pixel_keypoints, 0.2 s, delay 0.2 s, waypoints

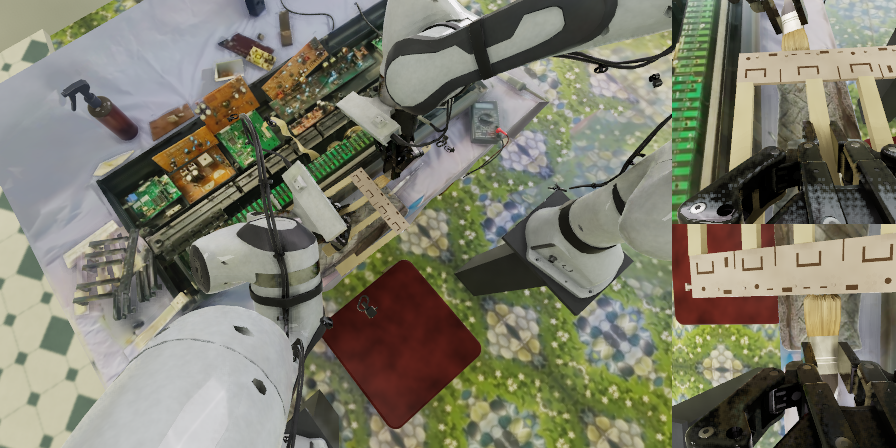R 121 -116 752, 1 66 75, -56 -62 55, 23. L 23 -25 725, 61 -25 75, 58 79 -21, 14. Camera 825, 0 -25 -97

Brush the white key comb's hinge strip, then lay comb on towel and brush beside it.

R558342502555418510549411493 L473503500513488502508477498
